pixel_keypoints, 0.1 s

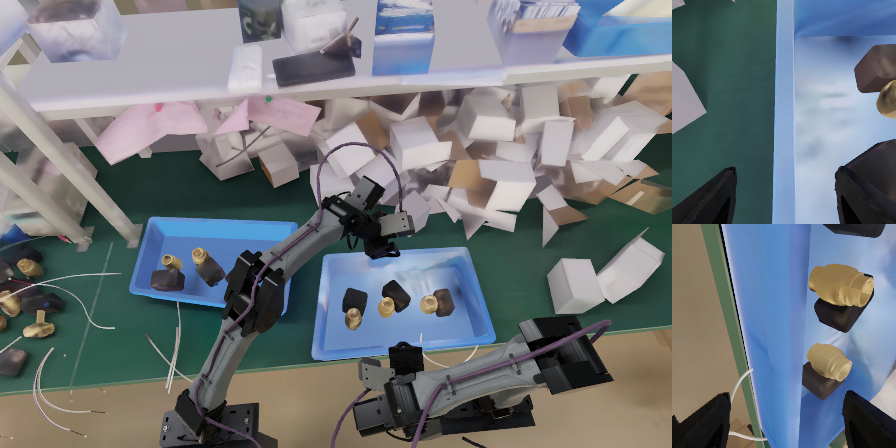R 150 299 818, 10 -13 99, -6 -99 -13, 58. L 149 53 952, 67 38 64, 7 82 -56, 51. Camera 965, -2 -55 -83

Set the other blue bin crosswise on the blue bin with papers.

R575745502571718502570674500 L529506509559547510555517505
